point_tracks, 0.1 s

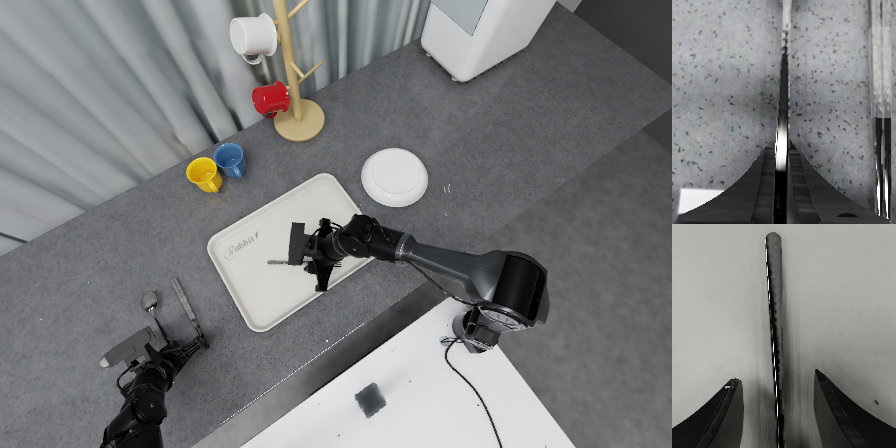R -64 88 749, -49 30 82, 4 -93 37, 37. L -363 275 686, -27 -10 96, 82 -54 18, 8. Camera 760, 0 -36 -93
0: (333.4, 248.5, 0.651)
1: (308.6, 272.1, 0.738)
2: (310.2, 249.2, 0.759)
10: (156.2, 380.3, 0.572)
11: (177.2, 344.7, 0.689)
12: (165.7, 352.5, 0.684)

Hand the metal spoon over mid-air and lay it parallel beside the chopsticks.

0: (333.5, 249.4, 0.661)
1: (310.2, 272.8, 0.750)
2: (311.3, 249.6, 0.771)
10: (156.8, 379.7, 0.580)
11: (176.0, 347.3, 0.697)
12: (167.7, 352.7, 0.693)
